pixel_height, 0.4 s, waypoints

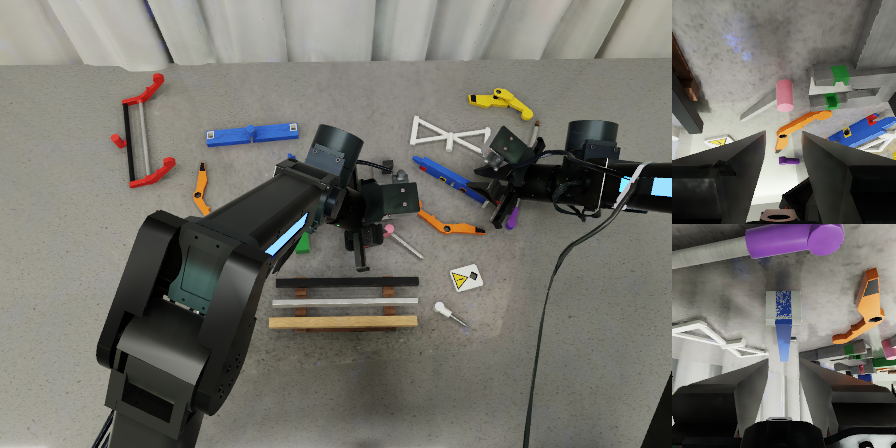R 240 709 369, -63 66 41, -55 -1 -83, 27. L 71 690 281, 55 83 13, -8 -10 99, 26. Camera 761, 0 93 38, 100 0 0

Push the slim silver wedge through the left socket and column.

R477179052500500500499 L383223058492497494499
